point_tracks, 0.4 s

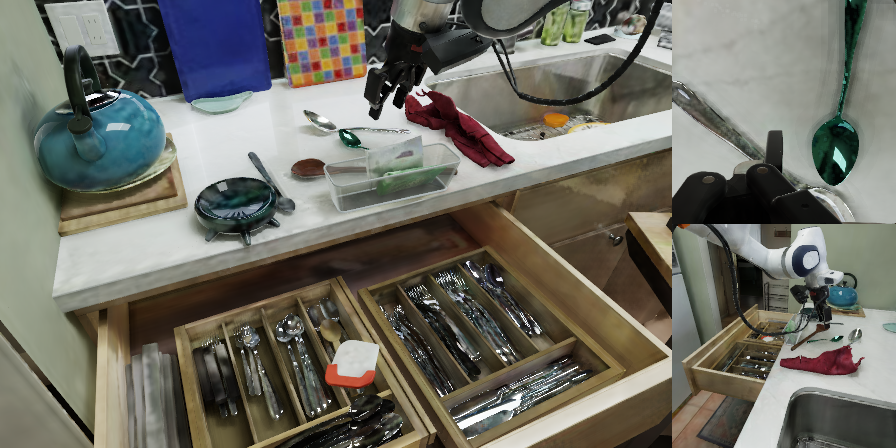R 94 -215 804, -18 62 77, -72 45 -53, 62. Camera 442, -1 -78 -63
0: (406.4, 49.6, 0.712)
1: (400.5, 102.6, 0.826)
2: (371.8, 116.0, 0.782)

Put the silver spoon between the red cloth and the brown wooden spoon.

0: (398.6, 47.9, 0.710)
1: (392.6, 100.8, 0.824)
2: (363.8, 114.0, 0.781)
